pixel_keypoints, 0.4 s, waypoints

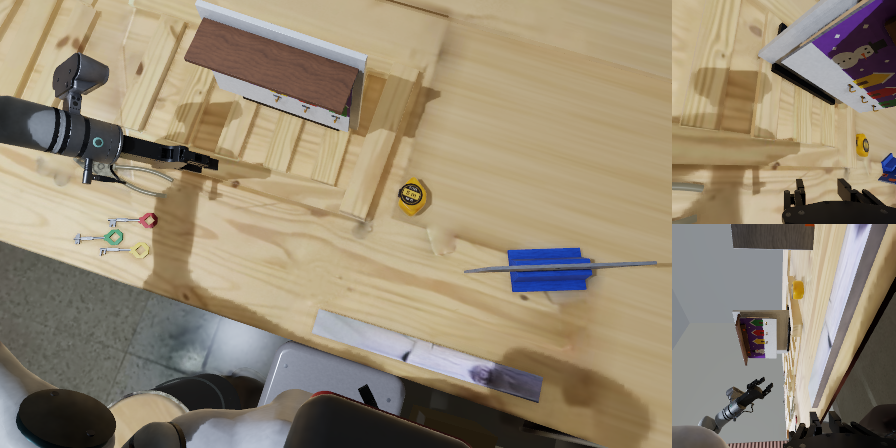R 50 282 723, -47 -85 25, 3 27 96, 17. L -221 -96 712, 66 11 75, 75 -1 -66, 43. Camera 794, 0 -22 -97

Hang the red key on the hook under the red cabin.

R567857500531756497530752503 L291391518360449544332437527
